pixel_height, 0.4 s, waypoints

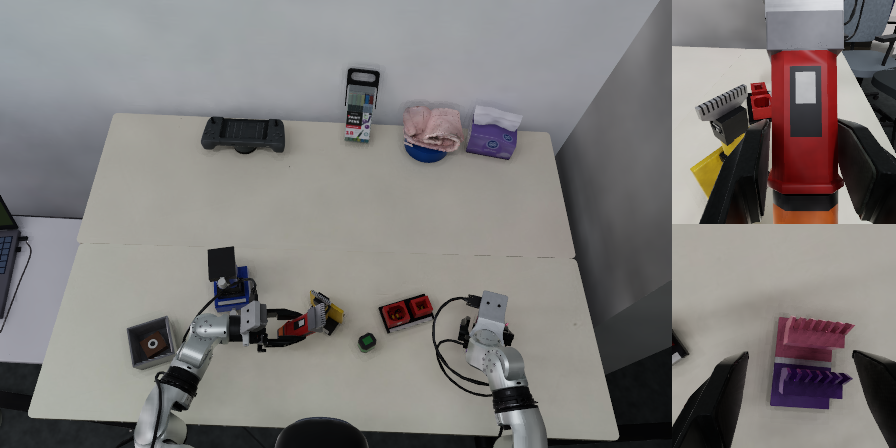R 322 1015 306, 30 79 54, 94 -14 -32, 64. L -58 947 280, 99 13 6, 6 -2 -100, 36. Camera 1099, 1 88 47, 100 -1 0

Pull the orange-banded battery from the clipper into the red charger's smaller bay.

R463316128533476464501 L299317189459492468464
